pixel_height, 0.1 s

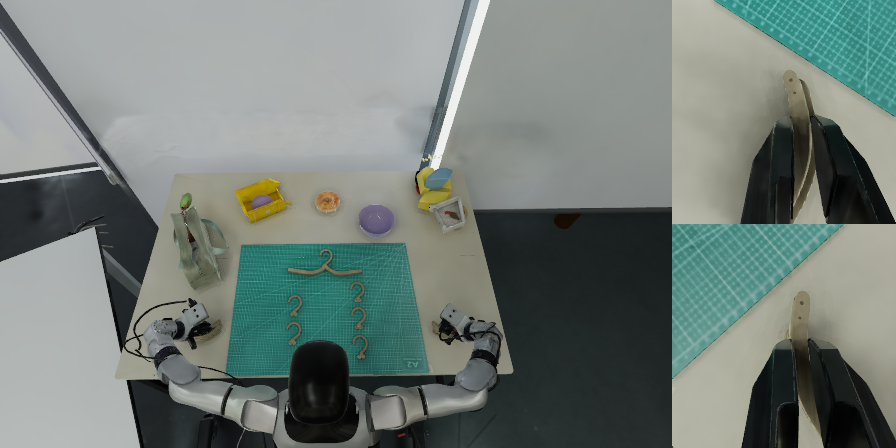R 324 1121 357, -45 82 36, 63 1 78, 9. L -387 1124 361, 49 81 33, 56 0 -83, 10. Camera 1179, 0 84 55, 100 0 0

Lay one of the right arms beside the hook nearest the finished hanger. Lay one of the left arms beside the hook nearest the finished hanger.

R443328064500500500491 L208327061500500500490
